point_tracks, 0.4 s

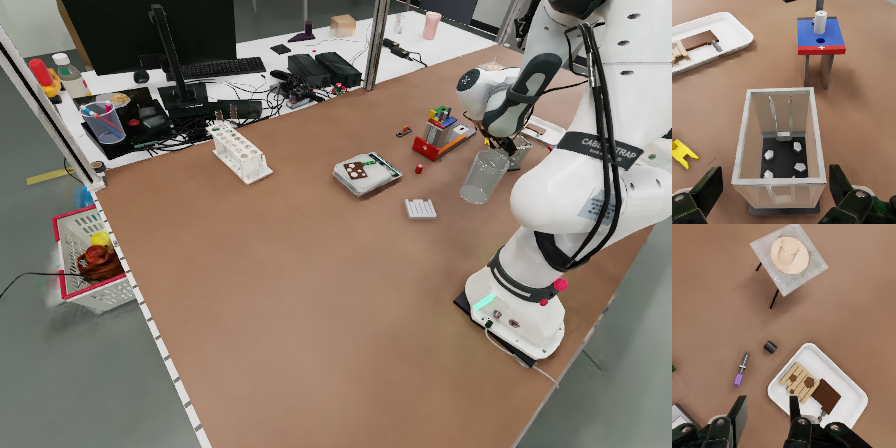R 688 -655 1134, 14 42 90, 99 -9 -12, 39. L 585 -270 1091, 66 35 67, 25 74 -63, 89. Camera 672, 8 -66 -75
0: (540.8, 8.9, 1.026)
1: (517.4, 44.5, 1.137)
2: (534.8, 42.0, 1.130)
10: (492.9, 127.5, 1.011)
11: (513.4, 156.0, 1.057)
12: (495.2, 137.8, 1.125)

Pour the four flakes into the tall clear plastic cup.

0: (540.8, 8.9, 1.026)
1: (517.4, 44.5, 1.137)
2: (534.9, 41.9, 1.130)
10: (495.4, 130.1, 1.019)
11: (515.3, 158.4, 1.066)
12: (497.2, 140.0, 1.134)
